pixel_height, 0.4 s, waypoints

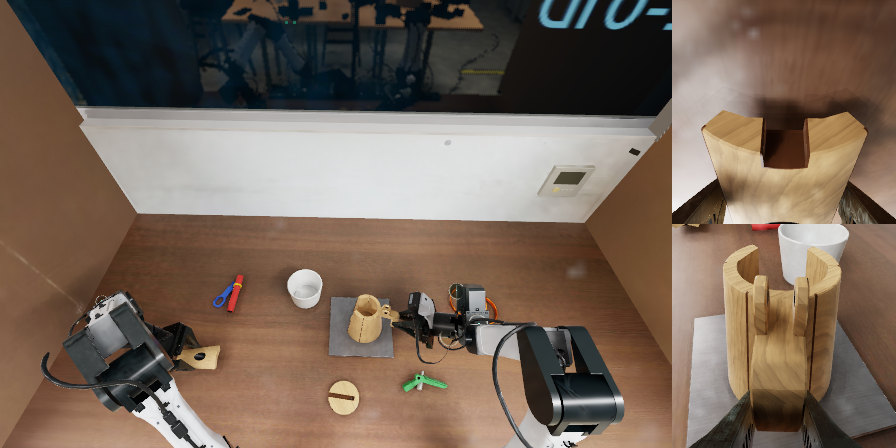R 163 800 383, -89 36 27, 30 0 96, 21. L -354 862 311, 49 87 0, -2 1 100, 52. Camera 889, 1 75 66, 100 -1 0

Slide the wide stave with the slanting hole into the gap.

R397321089500500500495 L199344071544542527459
